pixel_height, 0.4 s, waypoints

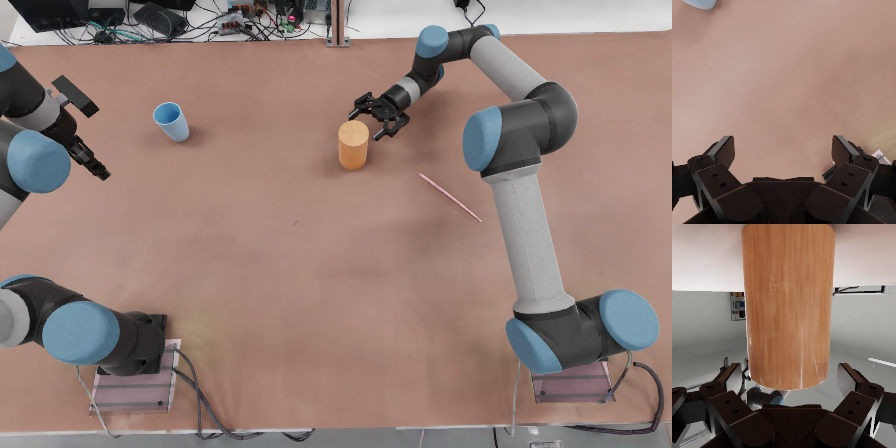R 59 914 664, -72 0 -69, 69 -1 -72, 85. L -515 709 434, 1 100 -1, 75 -1 -66, 85. Camera 1033, -1 92 38, 100 1 0

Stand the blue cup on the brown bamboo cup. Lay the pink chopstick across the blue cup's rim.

R368117151500500500501 L092163323
